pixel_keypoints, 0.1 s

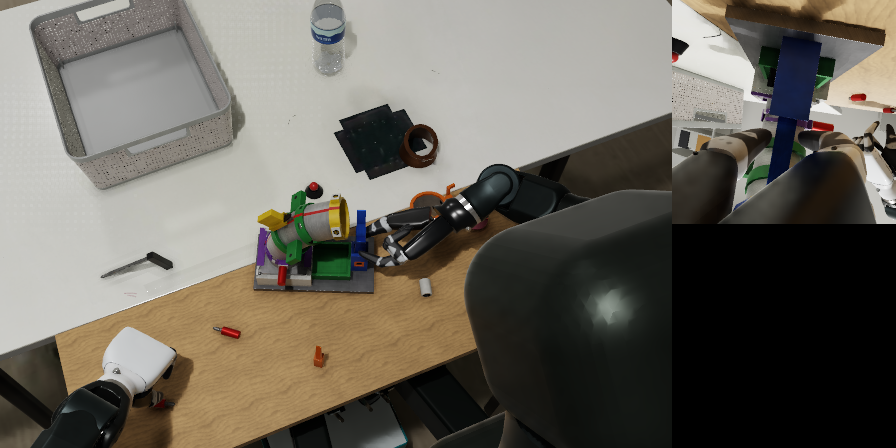R 40 33 1150, -92 11 38, -1 95 -32, 20, tips -21 55 216, -14 92 210, -21 60 145, -42 70 137, -64 81 133. L -262 246 1079, 21 54 82, 17 -84 51, 21, tips 24 97 184, 18 139 182, 26 99 132, 45 106 120, 66 117 112. Camera 1107, 0 -48 -88

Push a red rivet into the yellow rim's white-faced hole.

R596519500524509501524552499t500500500i500499500 L289704500328727503318774498t500500500i500499500
